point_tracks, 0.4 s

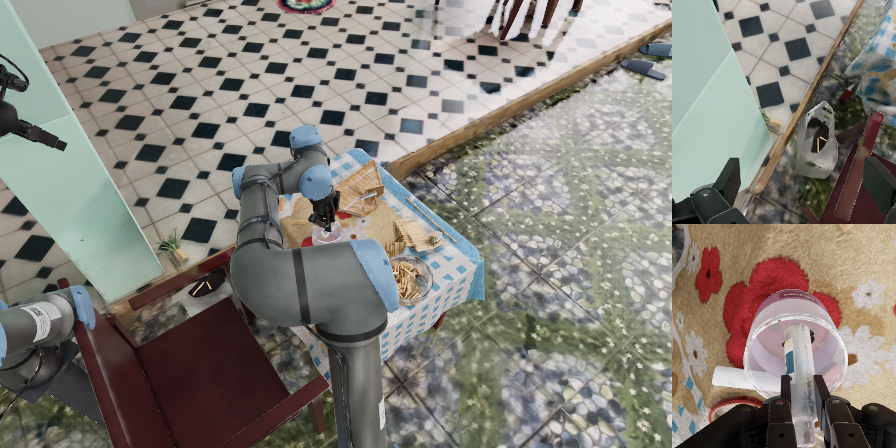R -17 4 1243, 18 70 69, 51 -67 54, 19. L -670 -193 1009, 22 21 95, 90 33 -28, 88. Camera 1087, 0 -62 -78
0: (321.6, 194.7, 1.160)
1: (326.7, 230.0, 1.233)
2: (333.6, 221.0, 1.254)
10: (1.8, 119.5, 0.895)
11: (67.5, 148.4, 0.994)
12: (34.9, 135.7, 1.024)

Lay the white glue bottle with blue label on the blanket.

0: (319.9, 179.9, 1.118)
1: (327.0, 215.0, 1.196)
2: (330.7, 210.3, 1.207)
